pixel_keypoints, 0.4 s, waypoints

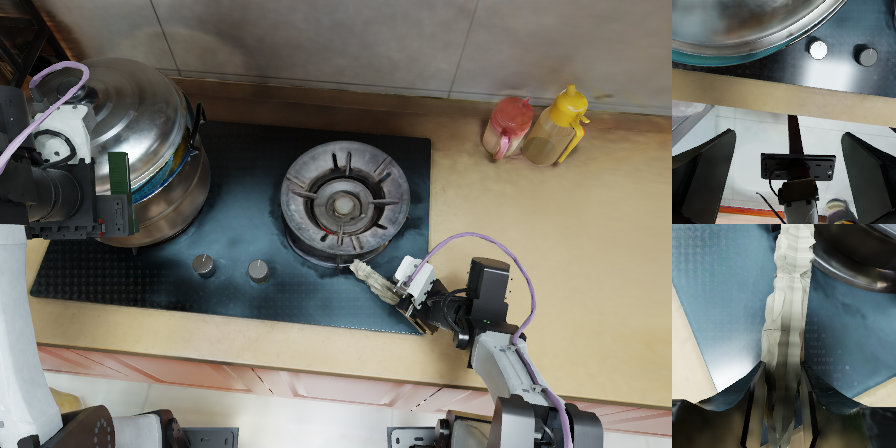R 121 139 894, -69 -20 69, 51 -81 28, 25. L -314 -1 648, 0 -4 100, 100 -3 -1, 87. Camera 895, 0 -44 -90

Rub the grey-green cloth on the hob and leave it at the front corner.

R588659504530642504534628499 L211506500
